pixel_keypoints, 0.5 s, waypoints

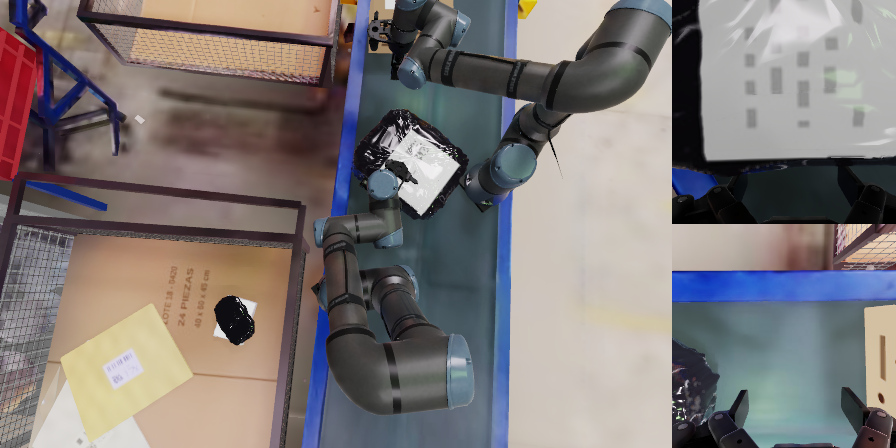R 188 -505 1233, 1 17 99, 11 -98 17, 88. L 145 -83 1235, 11 4 99, 79 61 -11, 87. Camera 1662, 0 -17 -99

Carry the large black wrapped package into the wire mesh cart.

R564230500 L546450504562470502534438503
